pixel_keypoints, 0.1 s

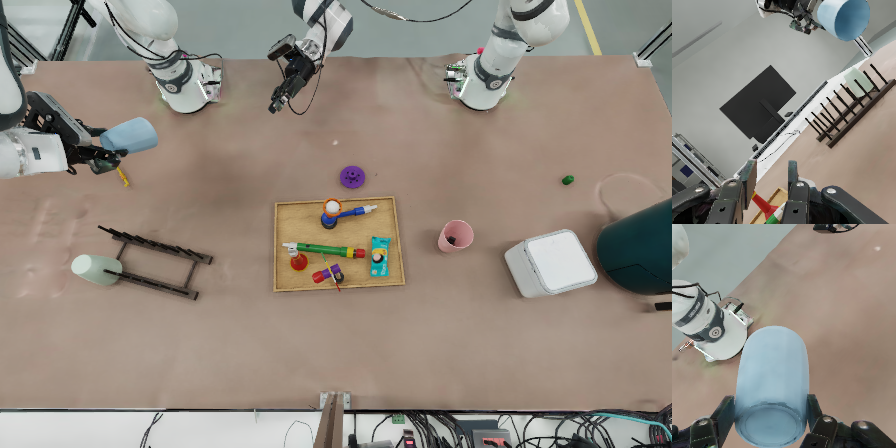R -526 -190 747, 22 -31 93, 69 72 8, 60. L -170 -329 892, -43 85 -29, -65 -7 76, 27. Camera 933, -2 -34 -94

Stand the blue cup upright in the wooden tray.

R249375511293357507305373500 L456284503431329499438326506
